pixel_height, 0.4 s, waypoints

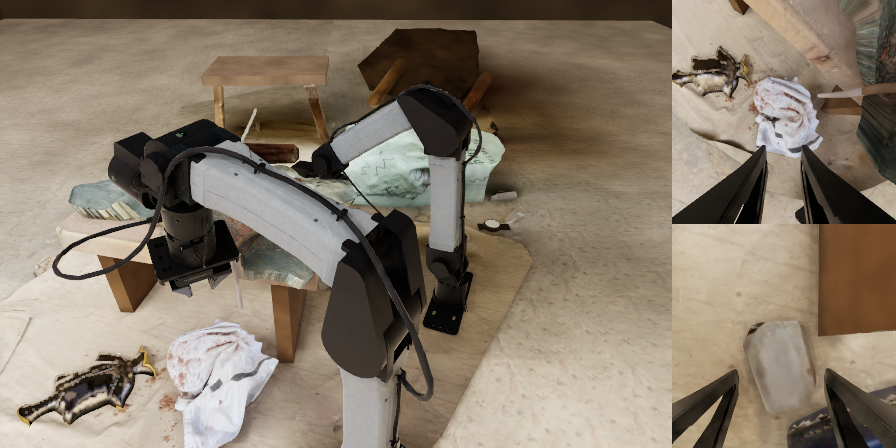R -20 662 817, -8 94 -33, -99 -6 8, 77. L -196 448 507, -15 95 29, 88 -1 47, 31. Camera 704, 0 56 83, 100 1 0

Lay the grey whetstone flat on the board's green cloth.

R329272020501497499497 L155297296510484507543
